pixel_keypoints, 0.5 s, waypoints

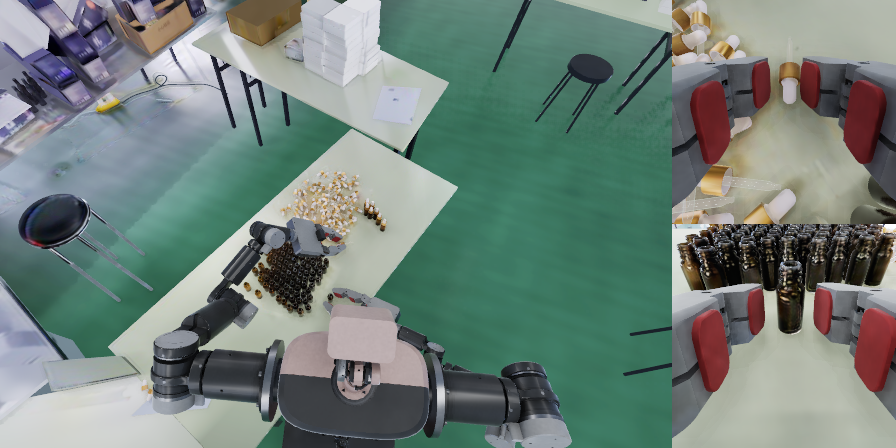R -21 283 1315, -80 -28 53, 54 -70 46, 48. L 20 82 1445, 66 15 73, 28 86 -43, 31. Camera 1300, 1 -51 -86

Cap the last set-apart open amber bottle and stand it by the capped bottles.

R521630499492618504497604496 L485525501506535504503524499
